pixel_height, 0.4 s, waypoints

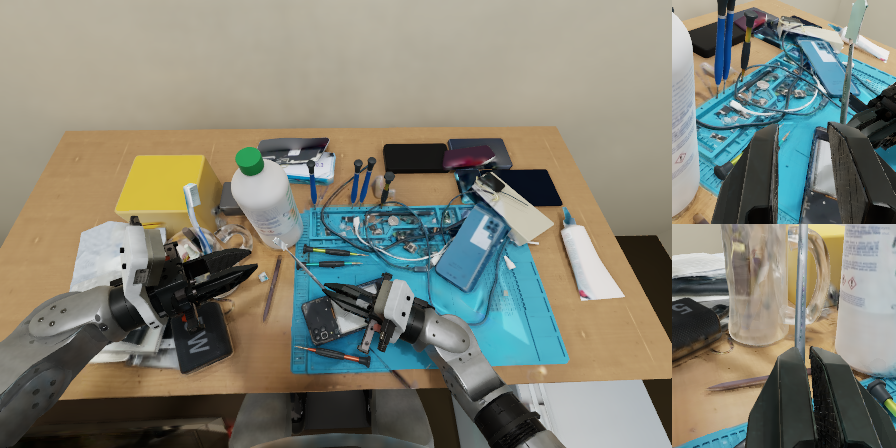R -1 406 99, -92 1 39, 39 1 92, 3. L -105 324 115, 86 18 47, 50 -22 -84, 20. Camera 501, 2 89 46, 100 -2 0

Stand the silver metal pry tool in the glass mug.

R330291095500500500497 L271282161483496491501
